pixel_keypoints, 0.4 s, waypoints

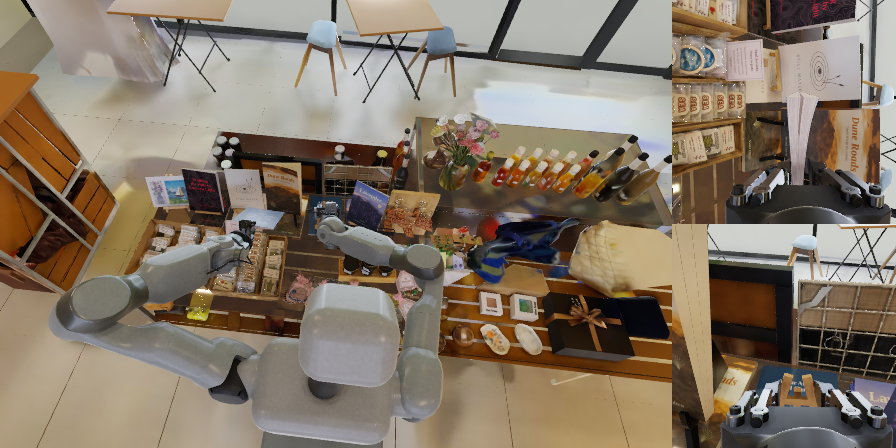R -41 -85 1522, -10 -36 93, 99 -8 7, 37. L -285 3 1258, 6 -27 96, 9 -96 -28, 19. Camera 1395, 3 -53 -85

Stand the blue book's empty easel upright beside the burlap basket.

R481511446468499445473495446 L409517500419497502419505498
